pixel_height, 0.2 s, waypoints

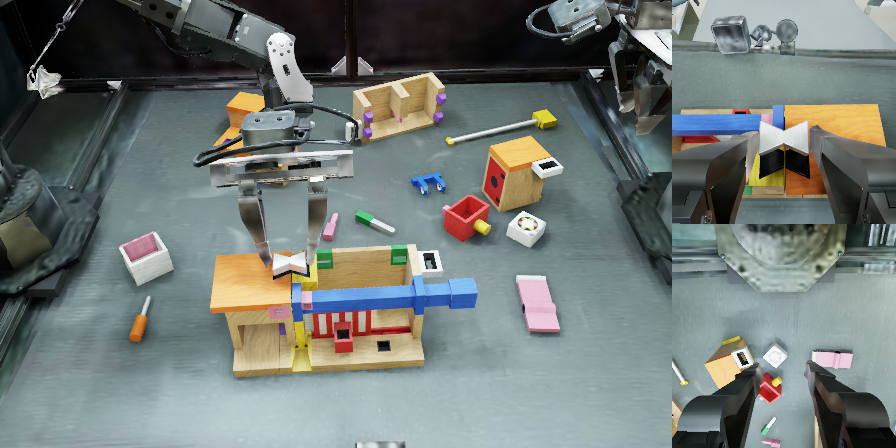R 323 377 557, 0 100 0, -1 0 -100, 36. L -64 462 430, 4 71 -71, -100 1 -5, 35. Camera 586, -2 70 72, 100 3 0

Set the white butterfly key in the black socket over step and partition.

R634114209500500500501 L287262118500500502465
